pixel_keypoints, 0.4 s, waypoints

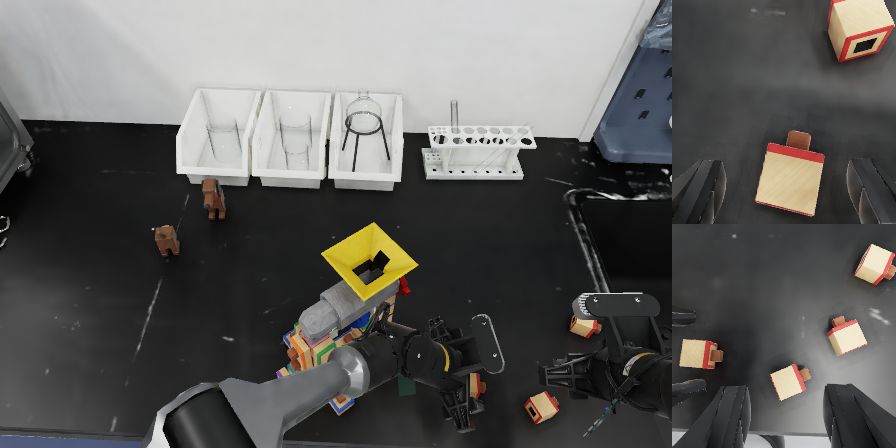R 312 180 612, 0 18 98, 100 -4 1, 33. L 205 240 748, 60 41 69, 12 81 -58, 60. Camera 766, 0 -65 -76

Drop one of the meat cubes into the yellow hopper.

R805732500726714500764711500 L596710505639778501625697506
